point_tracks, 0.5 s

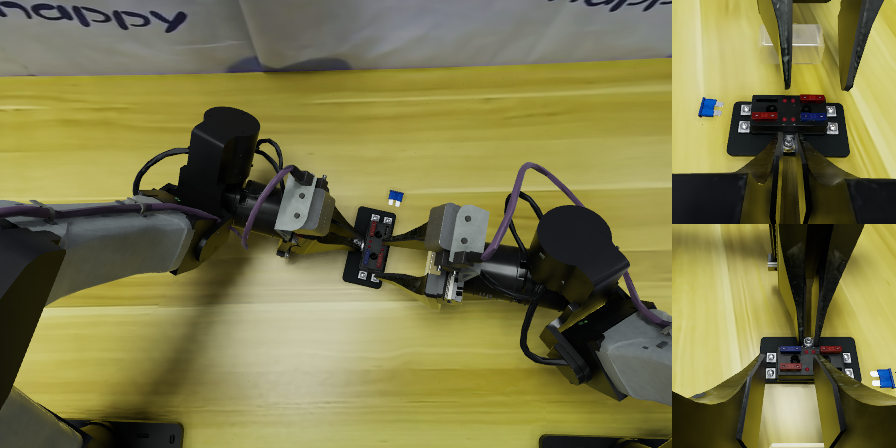R 61 41 554, -95 -15 29, 22 -95 24, 38. L 22 20 593, 95 26 14, -22 95 -23, 10. Camera 605, -2 -23 -97
0: (495.3, 278.0, 0.519)
1: (383.5, 283.5, 0.547)
2: (393.2, 235.9, 0.561)
10: (260.3, 214.9, 0.576)
11: (351.3, 251.6, 0.590)
12: (356.4, 228.7, 0.597)

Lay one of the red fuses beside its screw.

0: (489.2, 279.3, 0.535)
1: (380.8, 284.1, 0.563)
2: (390.6, 237.4, 0.576)
10: (258.4, 219.1, 0.582)
11: (349.2, 249.5, 0.602)
12: (352.1, 234.6, 0.607)
